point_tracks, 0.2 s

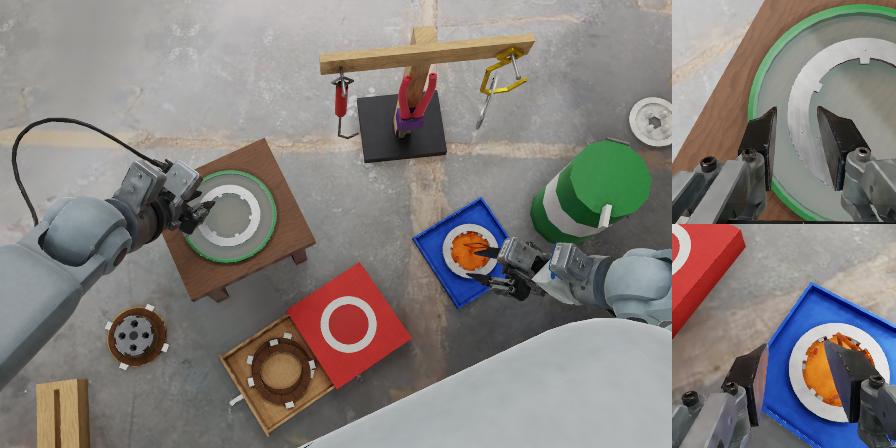R 239 69 1110, -59 -6 81, 40 -89 22, 39. L -214 -40 1054, 29 -19 94, 81 56 -14, 27. Camera 1200, 0 -24 -97
0: (534.1, 272.9, 1.013)
1: (469.6, 280.2, 1.103)
2: (481.6, 249.2, 1.116)
10: (164.7, 211.9, 0.942)
11: (216.0, 207.5, 1.051)
12: (193.3, 191.4, 1.057)

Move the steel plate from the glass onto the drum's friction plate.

0: (534.3, 272.9, 1.013)
1: (469.6, 280.4, 1.103)
2: (481.8, 248.7, 1.116)
10: (164.6, 211.8, 0.942)
11: (209.4, 202.8, 1.053)
12: (199.7, 195.9, 1.056)
